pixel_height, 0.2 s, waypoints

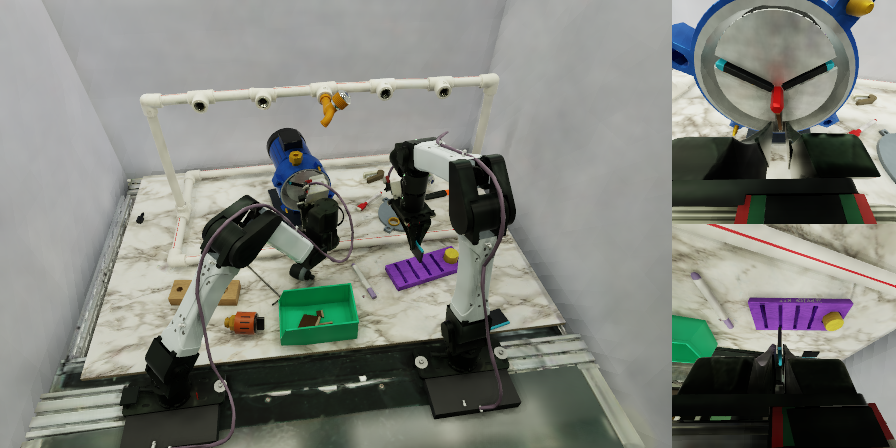R 196 775 741, 0 100 -2, 93 0 36, 6. L -80 787 889, -33 1 95, 94 -4 33, 19. Camera 886, 0 70 72, 100 0 0

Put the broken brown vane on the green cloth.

R415238119501500500494 L307205099500500500499
